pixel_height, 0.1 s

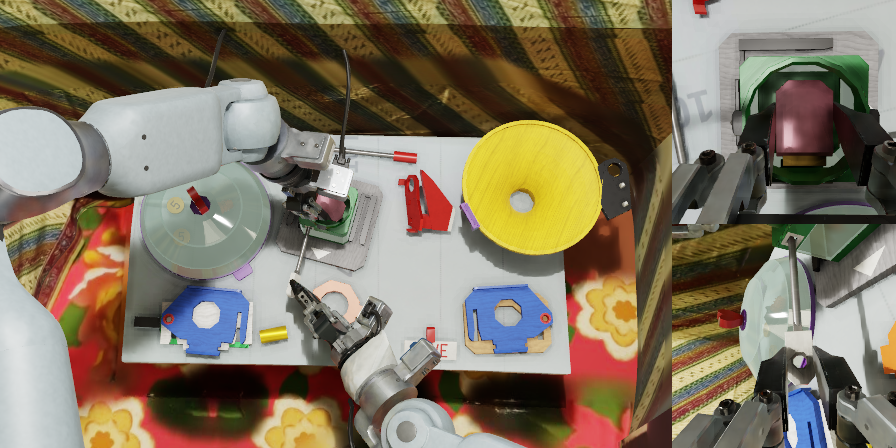R -56 1246 248, -56 39 74, 45 89 -13, 18. L -8 1242 371, 37 93 -10, -26 0 -96, 36. Camera 1316, 0 96 27, 100 0 0

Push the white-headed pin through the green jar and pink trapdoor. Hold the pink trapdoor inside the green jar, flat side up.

R301283068501500501484 L331207074500500500485
